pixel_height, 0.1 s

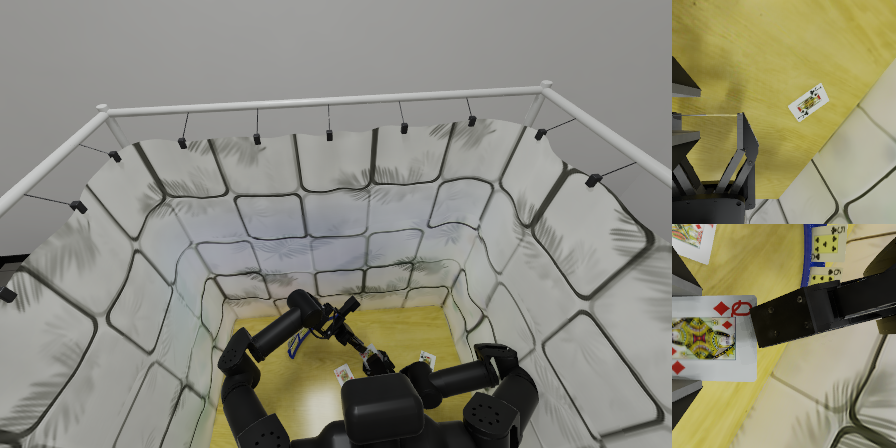R 105 1159 403, -29 58 76, 82 -26 51, 62. L 60 1110 432, 68 69 -26, 29 -57 -77, 26. Camera 1297, -2 72 70, 100 3 0

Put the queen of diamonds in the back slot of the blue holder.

R373359137500500500495 L363347182500500500502
